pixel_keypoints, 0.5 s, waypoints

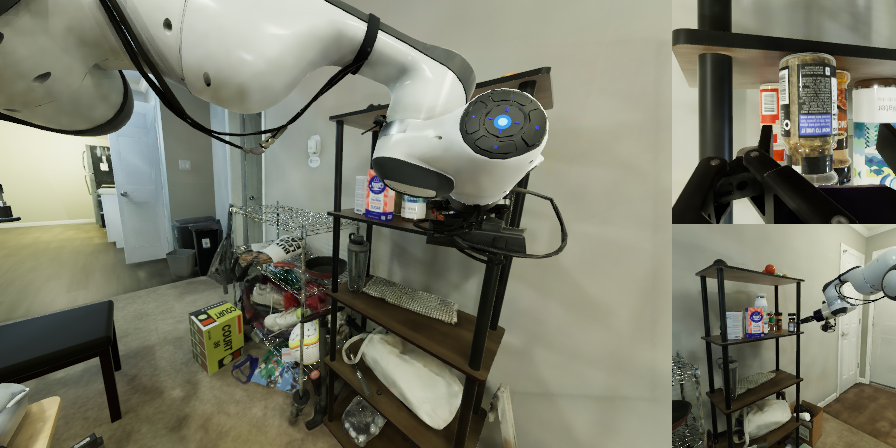R 284 -27 509, 39 19 90, -90 -11 41, 77. Camera 124, 5 -98 -20

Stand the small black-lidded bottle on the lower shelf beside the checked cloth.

R630468624648492598601486598
